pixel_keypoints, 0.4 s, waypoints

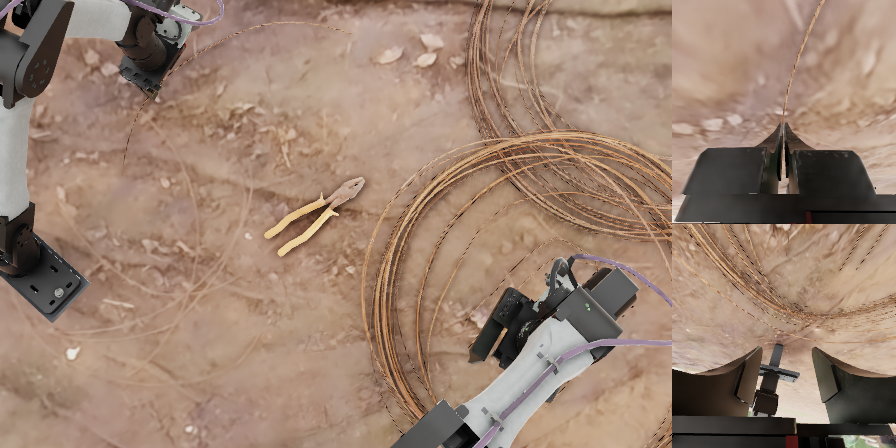R 221 198 1155, -16 20 97, 83 56 2, 69. L -317 -231 1471, 8 17 98, 85 50 -15, 1. Camera 1570, 0 -29 -96

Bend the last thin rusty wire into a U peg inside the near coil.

R635693501577681499637727502 L316275396344318404337309404
